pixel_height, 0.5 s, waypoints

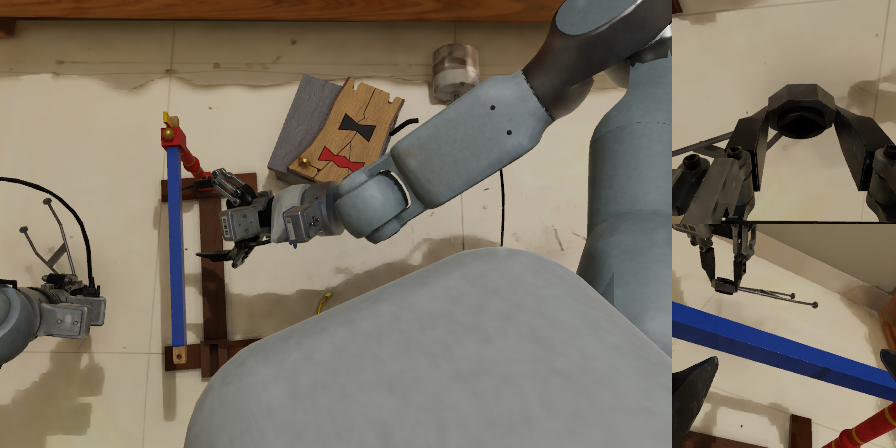R -223 874 196, -92 39 1, -16 -41 90, 101. L -427 982 91, -8 98 20, -9 19 -98, 40. Camera 1203, 0 98 22, 100 0 0

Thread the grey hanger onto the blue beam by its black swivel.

R203268308513483519501 L077317284504478479460
